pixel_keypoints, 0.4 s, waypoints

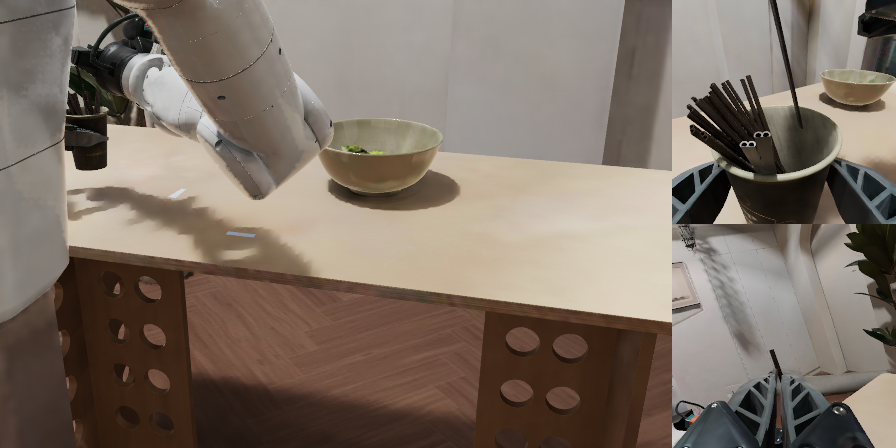R -403 -267 1196, -74 -36 57, 59 4 80, 4. L -399 -145 1252, 79 2 62, 58 32 -75, 63. Camera 450, 0 -92 -38

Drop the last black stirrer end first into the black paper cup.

R290298505239267507250271504 L180357500265376502249360498
